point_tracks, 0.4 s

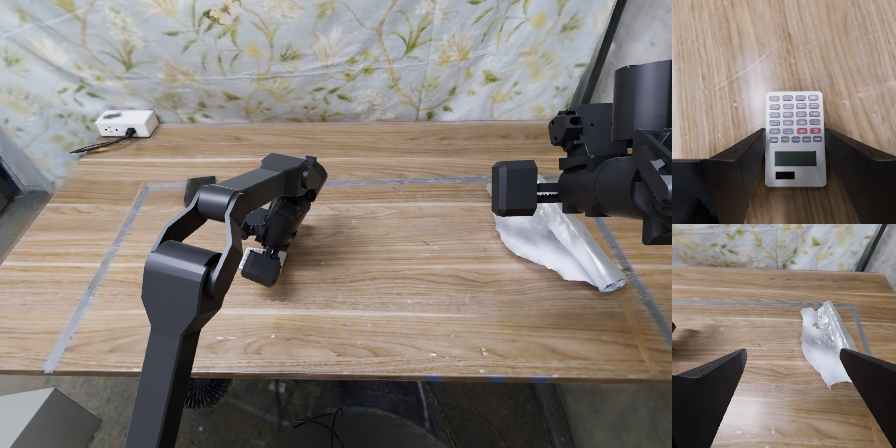R 273 -49 515, 1 -11 99, 100 -3 -1, 86. L -145 68 790, -41 56 72, 18 -72 67, 49. Camera 635, -3 -68 -73
0: (607.7, 187.9, 0.396)
1: (504.6, 187.7, 0.516)
2: (586.6, 184.7, 0.515)
10: (282.1, 224.6, 0.703)
11: (268.3, 245.1, 0.813)
12: (257.7, 272.2, 0.766)

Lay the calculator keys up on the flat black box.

0: (607.5, 187.9, 0.396)
1: (504.5, 187.6, 0.516)
2: (586.4, 184.7, 0.515)
10: (281.5, 221.5, 0.697)
11: (264.4, 251.3, 0.792)
12: (260.5, 261.2, 0.775)
